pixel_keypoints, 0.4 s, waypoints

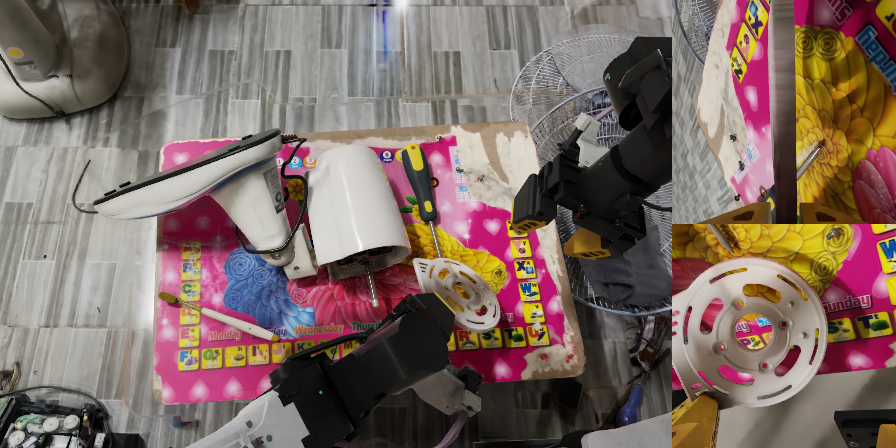R 246 13 592, -30 50 81, 92 39 10, 58. L 125 111 637, 60 -27 75, -45 66 60, 8. Camera 739, 0 -33 -94

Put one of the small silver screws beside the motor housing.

R783436512682499519734539511 L594723350614664397620642413
